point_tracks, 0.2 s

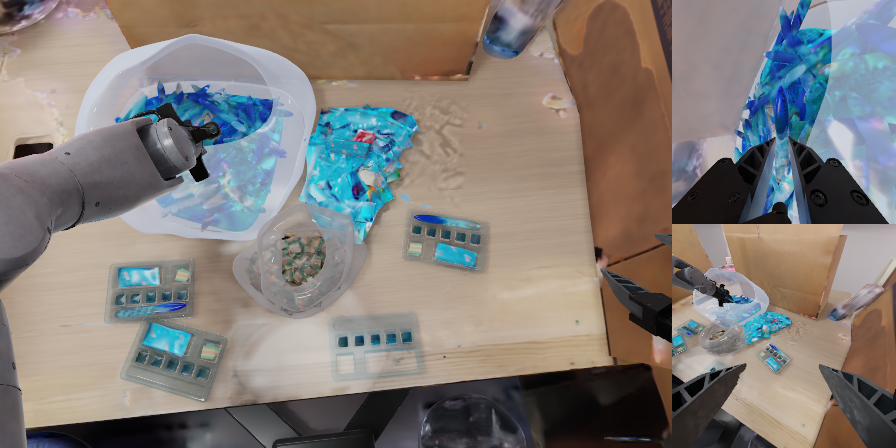R 345 37 552, -39 -40 83, 87 -46 18, 82. L -274 -163 928, -5 -28 96, 42 87 28, 14. Camera 848, 0 -41 -91
0: (753.4, 315.5, 0.452)
1: (603.2, 278.1, 0.542)
2: (670.8, 236.2, 0.561)
10: (176.8, 147.3, 0.813)
11: (197.8, 147.2, 0.932)
12: (188.9, 130.9, 0.923)

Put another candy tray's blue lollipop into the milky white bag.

10: (179.5, 146.4, 0.819)
11: (199.0, 144.8, 0.938)
12: (191.2, 130.8, 0.930)
